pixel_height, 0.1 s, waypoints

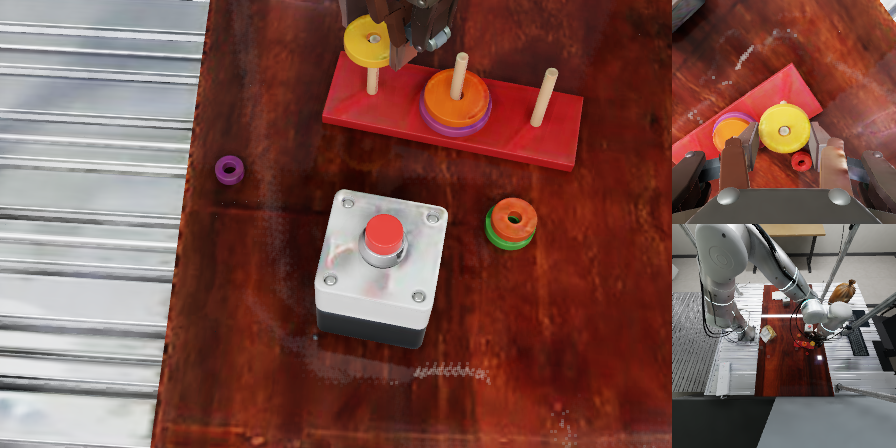R 30 476 385, 5 100 5, -67 0 74, 40. Camera 552, 0 89 45, 100 0 0

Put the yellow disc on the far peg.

R381053052500500500460
